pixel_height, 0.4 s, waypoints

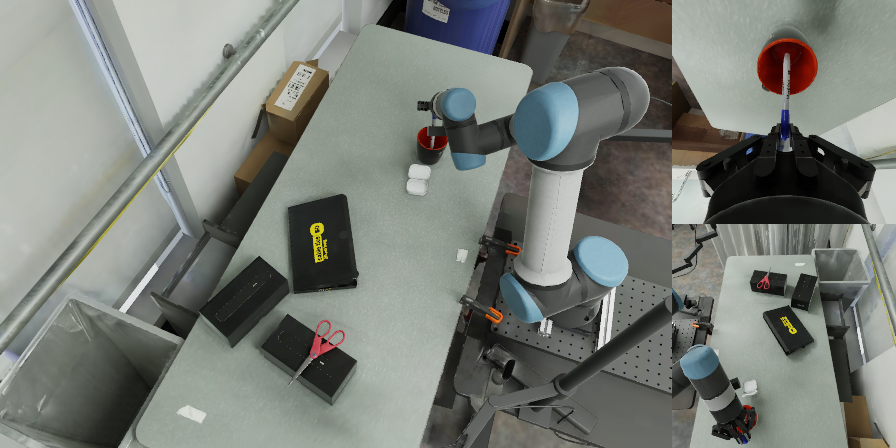R 286 1132 1070, 0 74 67, -100 0 0, 13. Camera 1291, 0 86 52, 100 0 0

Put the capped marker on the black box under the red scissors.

R440092212500500500487
